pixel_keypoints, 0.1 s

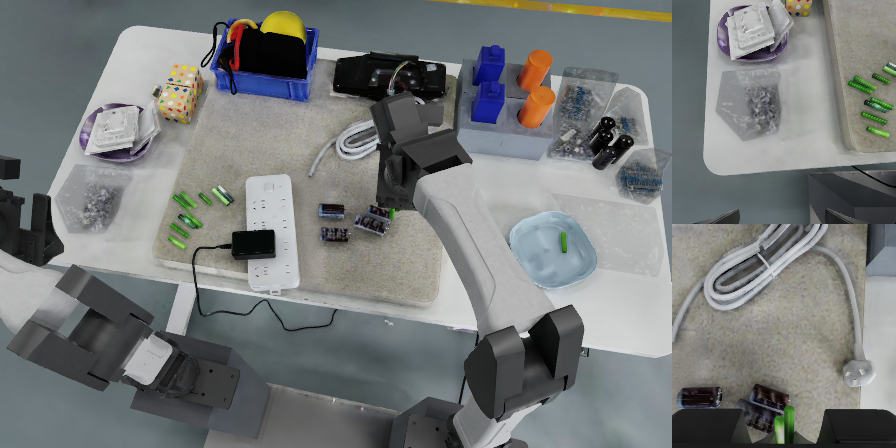R 97 -30 826, 2 -1 100, 100 8 -2, 13. L -456 32 757, 14 -15 98, 97 20 -11, 73. Camera 873, 0 -42 -91

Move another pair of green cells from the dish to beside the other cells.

R543463491524462490537460493 L139557500229541500174522500
